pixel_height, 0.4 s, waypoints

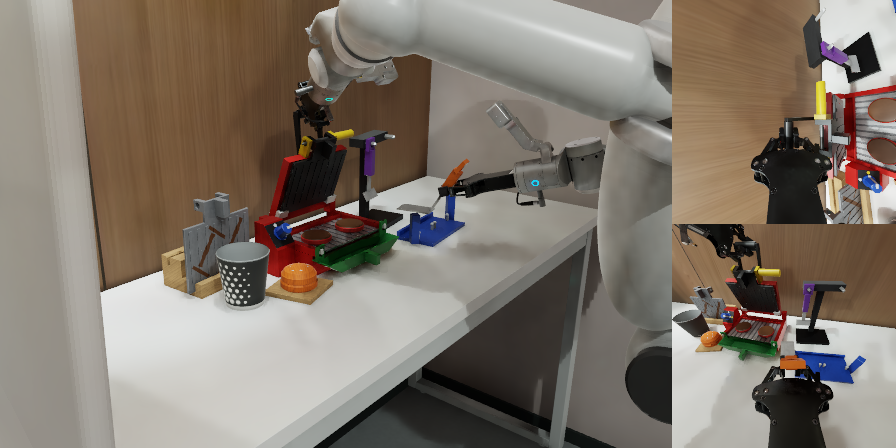R 213 337 1189, -85 29 44, 45 -1 89, 16. L -53 195 1212, -24 43 87, 38 87 -33, 16. Camera 467, 0 32 95, 100 0 0

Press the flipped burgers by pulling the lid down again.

R448189130500500500484 L308113273500500500497
